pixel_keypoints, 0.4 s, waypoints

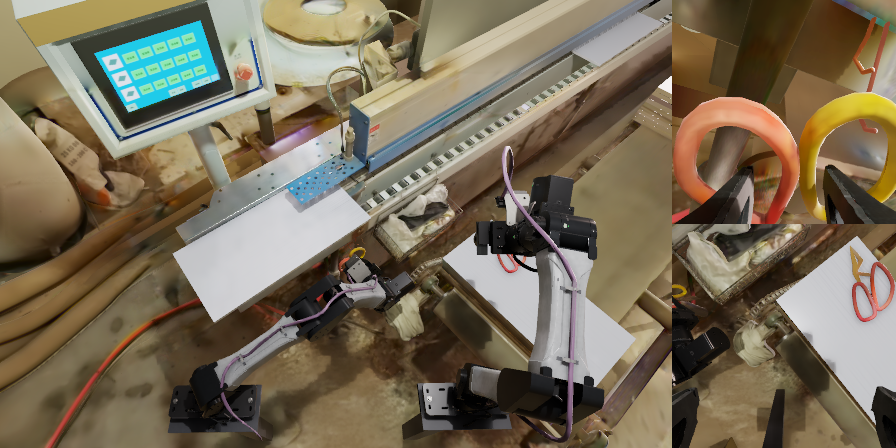R 356 35 815, -1 8 100, 100 1 1, 90. L 53 122 1194, -48 -58 66, 74 -67 -4, 35. Camera 1123, 0 -55 -84

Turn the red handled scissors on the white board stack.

L538595497525546497510566498
